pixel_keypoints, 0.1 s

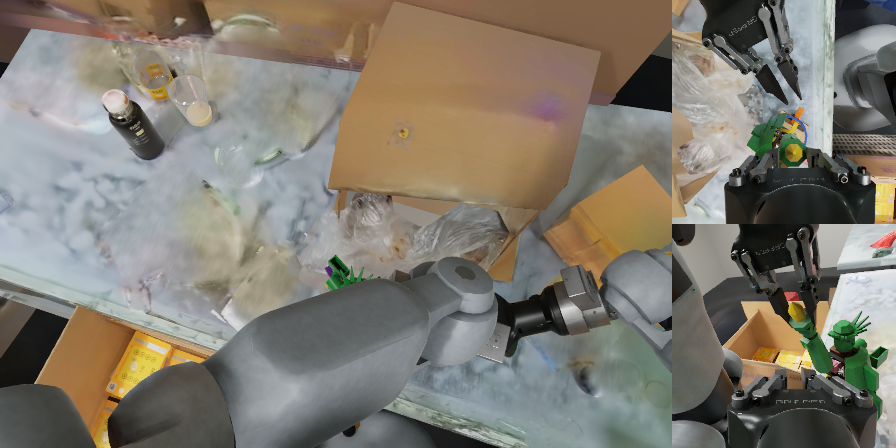R 148 176 803, -86 31 40, -5 -84 54, 17. L 87 151 781, -3 22 97, -31 93 -22, 32. Camera 1158, 0 -34 -94

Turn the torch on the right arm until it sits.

R674645500598692499595653502 L561637502554660503560641495
